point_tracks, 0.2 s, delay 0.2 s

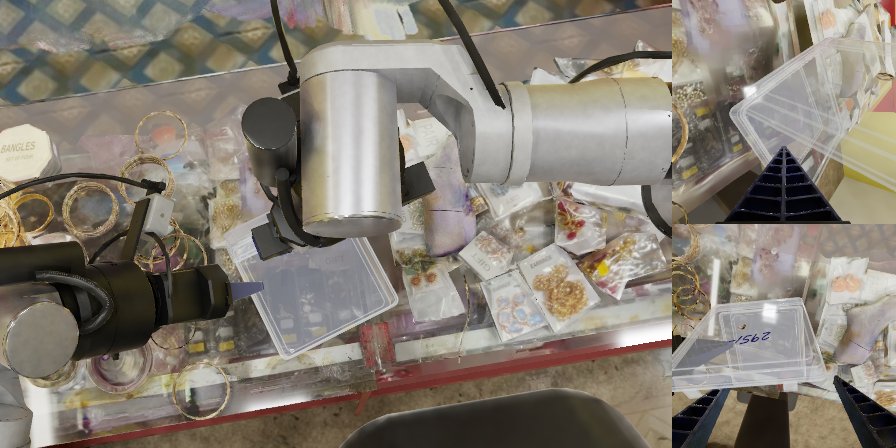R 3 2 833, -6 15 99, 92 -37 11, 103. L -89 69 936, 70 -12 70, 69 -13 -71, 0. Camera 966, 0 -28 -96
0: (347.9, 204.8, 0.715)
1: (281.2, 249.0, 0.826)
2: (395.4, 203.2, 0.840)
10: (165.2, 305.6, 0.852)
11: (261.6, 284.8, 0.929)
12: (250.5, 286.3, 0.943)

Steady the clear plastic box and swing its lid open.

0: (345.5, 145.6, 0.724)
1: (276.6, 215.0, 0.825)
2: (372.9, 145.8, 0.855)
10: (164.8, 306.0, 0.853)
11: (260.7, 285.4, 0.931)
12: (249.6, 286.9, 0.945)
